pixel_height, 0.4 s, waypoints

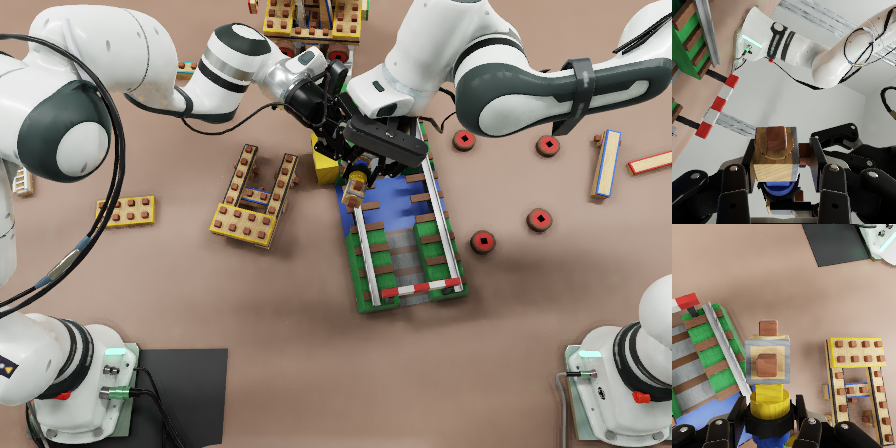R 34 786 386, -32 90 -29, -93 -24 29, 45. L 43 805 445, 71 3 -70, 32 -90 29, 43. Camera 1035, -1 94 35, 100 1 0

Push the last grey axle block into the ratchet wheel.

R360170247502502500460 L364154234499503499460
